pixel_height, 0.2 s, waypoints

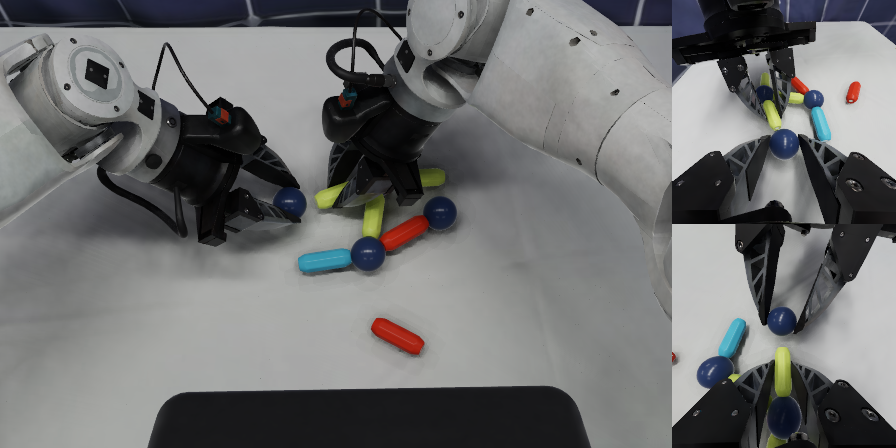R -7 831 474, -47 86 -17, -35 -1 94, 18. L -66 816 451, 70 72 0, 0 0 -100, 34. Camera 854, -2 89 46, 100 2 0

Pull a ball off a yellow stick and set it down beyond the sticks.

R344190022500500500488 L285197042500498500487
